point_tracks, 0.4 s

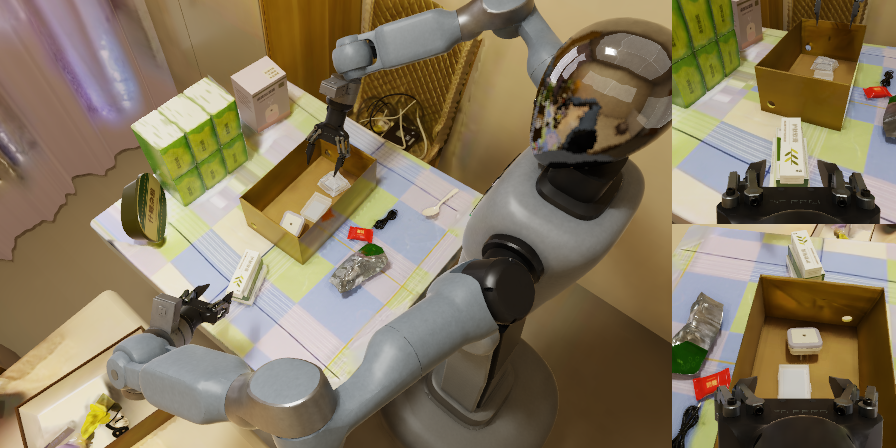R -38 -146 1276, -26 84 47, -86 -42 29, 79. L -264 150 1095, 23 -29 93, 95 25 -16, 58. Camera 1170, 0 -54 -84
0: (333.4, 126.1, 1.220)
1: (337.7, 176.2, 1.262)
2: (305.9, 161.5, 1.290)
10: (192.7, 314.6, 0.983)
11: (235.4, 294.9, 1.089)
12: (203.8, 285.4, 1.101)

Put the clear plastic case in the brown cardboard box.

0: (350.2, 108.6, 1.194)
1: (354.2, 160.3, 1.236)
2: (321.1, 145.7, 1.264)
10: (192.9, 314.6, 0.984)
11: (235.7, 295.0, 1.089)
12: (203.8, 285.4, 1.101)
